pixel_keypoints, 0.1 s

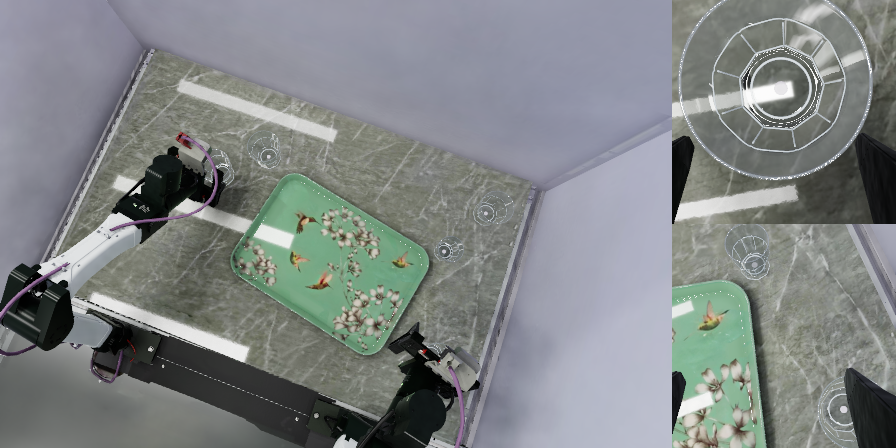R 187 221 810, 54 -64 55, 78 62 -4, 86. L -323 -119 1079, 35 -53 77, 88 46 -7, 86. Camera 1121, 0 -17 -99

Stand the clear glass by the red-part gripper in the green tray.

L347462521394442518358413518
